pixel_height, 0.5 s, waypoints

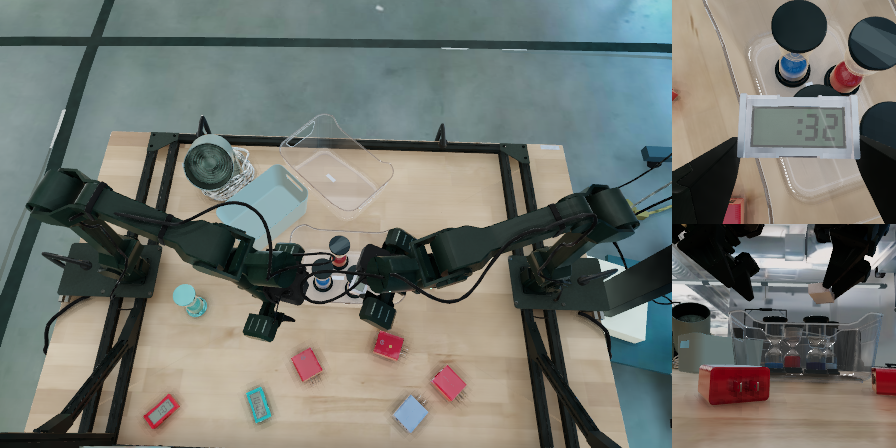R 77 859 275, -48 86 18, 35 0 94, 62. L -71 877 234, 49 86 -14, 29 0 96, 57. Camera 1014, 1 91 42, 100 -1 0

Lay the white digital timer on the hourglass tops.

R376247160500494500460 L255371076500578500501
